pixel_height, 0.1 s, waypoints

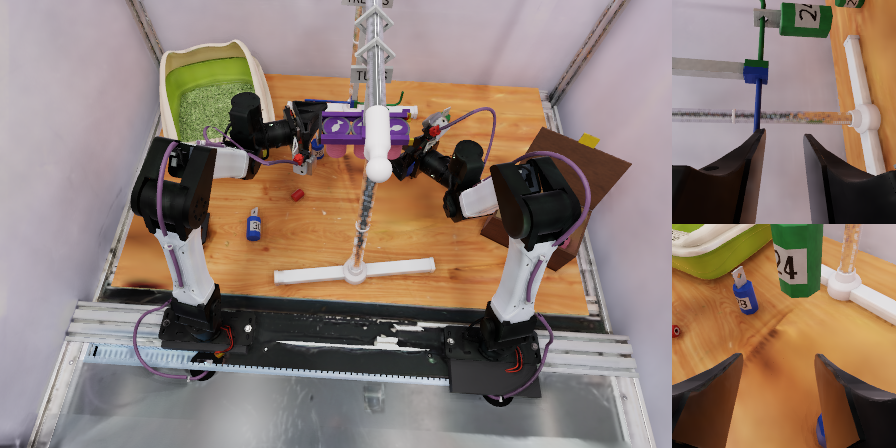R 149 805 616, -74 3 67, 67 8 74, 56. L -24 726 656, 95 8 31, -5 99 -11, 32. Camera 921, 1 89 46, 100 -1 0

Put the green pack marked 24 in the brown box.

R396135153512507506499 L322106216511501499499
